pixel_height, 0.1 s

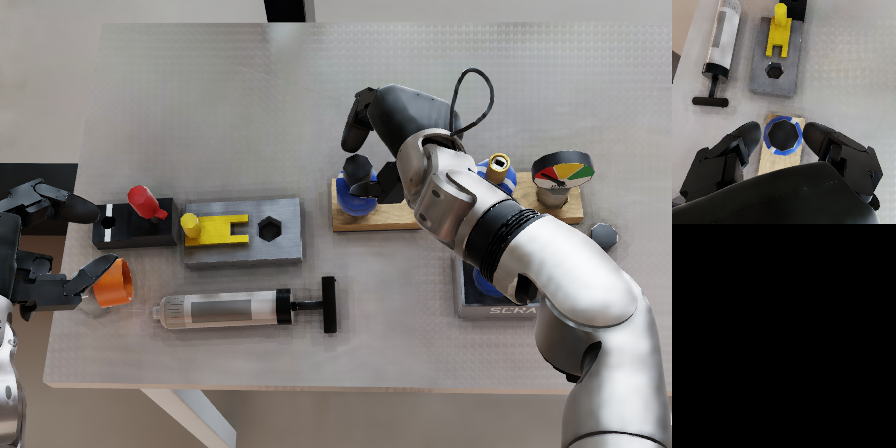R -3 761 384, -55 83 -9, -17 0 99, 39, tips -13 59 130, -14 106 127, -47 42 59. L -232 679 277, 80 49 35, -41 1 91, 36, tips 8 61 125, 9 106 132, 45 42 56. Camera 865, -3 92 39, 100 3 0

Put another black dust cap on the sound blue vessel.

R365148146500500500506t500501500i500499500m500500500 L095237186500500500506t500501500i500500500m500500500
